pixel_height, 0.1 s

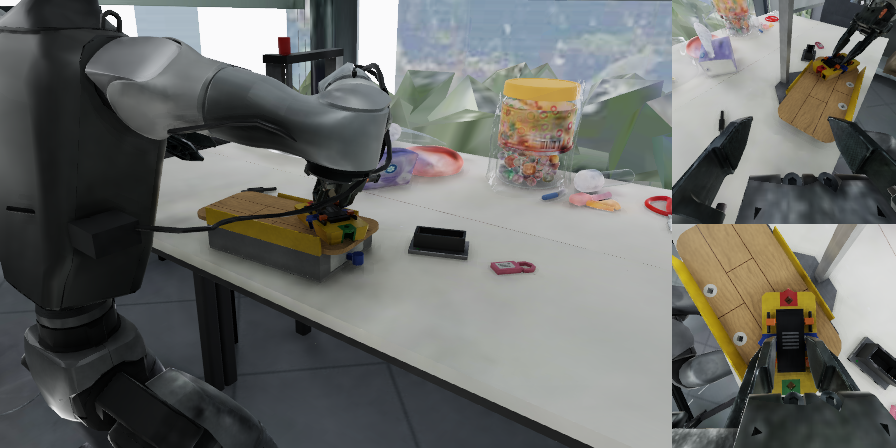R -7 272 725, -23 83 51, 90 -2 44, 31. L -215 229 868, 88 48 -2, -2 0 -100, 83. Camera 359, 0 38 92, 100 0 0

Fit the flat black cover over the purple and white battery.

R332211081497502500469 L204150130500500500501
